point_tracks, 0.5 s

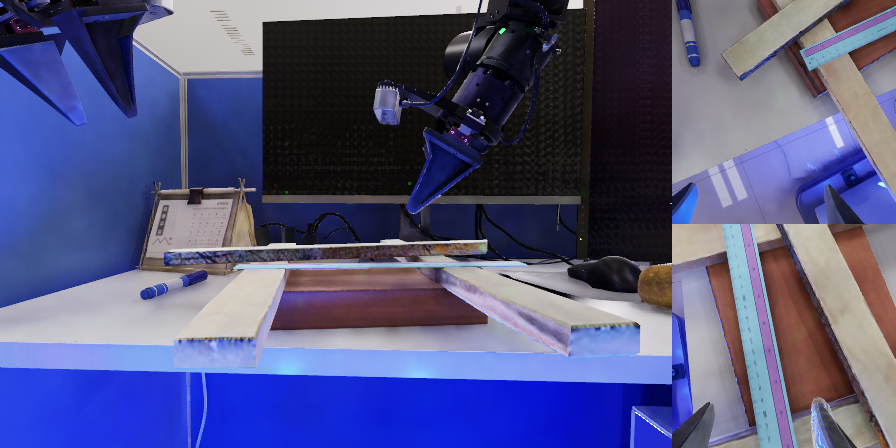R 90 -25 417, -54 83 16, 21 -5 98, 52. L -201 -100 325, 22 85 48, 90 2 -44, 68. Camera 125, 0 -100 -5
0: (486.3, 102.9, 0.398)
1: (419.8, 200.3, 0.382)
2: (419.9, 201.0, 0.452)
10: (6.9, -69.0, 0.267)
11: (130.6, 97.8, 0.305)
12: (65.7, 110.1, 0.344)

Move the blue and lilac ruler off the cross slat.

0: (473.5, 121.3, 0.412)
1: (412.8, 214.6, 0.387)
2: (405.3, 214.0, 0.453)
10: (-16.5, -77.3, 0.265)
11: (112.2, 89.8, 0.301)
12: (52.9, 104.8, 0.343)
